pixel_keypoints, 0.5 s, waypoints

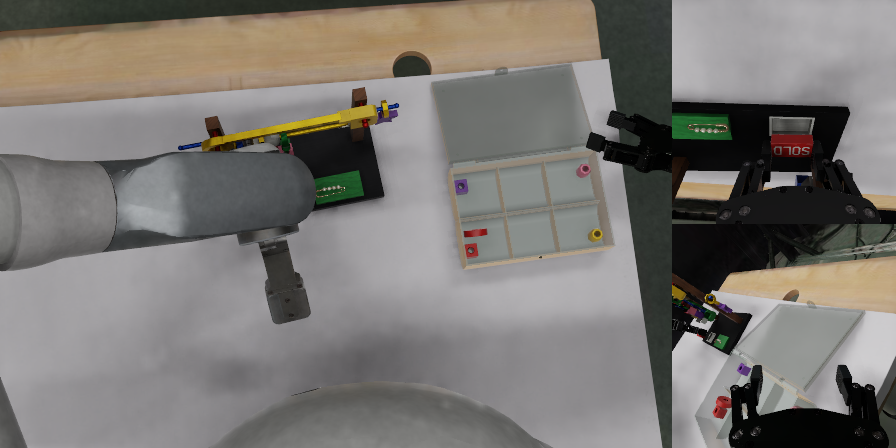R 329 -110 1145, -84 -38 39, 53 -42 73, 68. L -85 -33 1146, -5 -2 100, -97 23 -4, 35. Camera 1190, 0 -19 -98

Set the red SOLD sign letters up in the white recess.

R866412504762380503787342506 L424459505420458505436453504
